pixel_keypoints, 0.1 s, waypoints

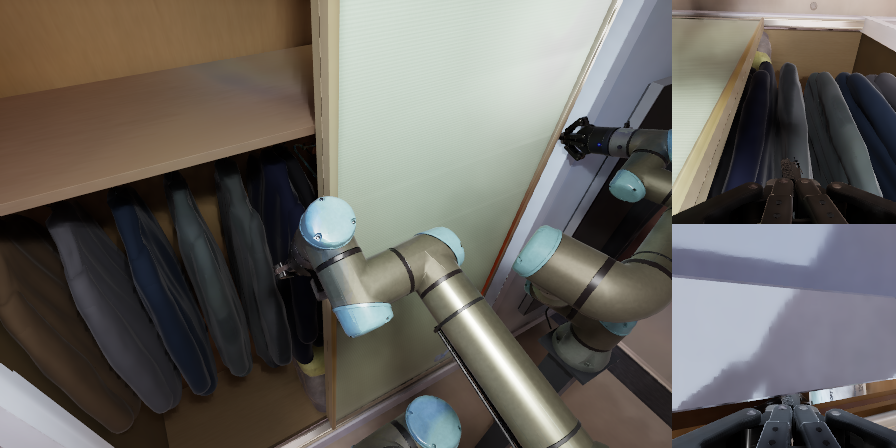R 682 -268 1148, -43 -28 86, 18 91 38, 0. L -79 98 802, -24 33 92, -88 32 -34, 0. Camera 2063, 0 -73 -69

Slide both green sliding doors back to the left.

R753378518714363511714371513 L473548500460570502467566499
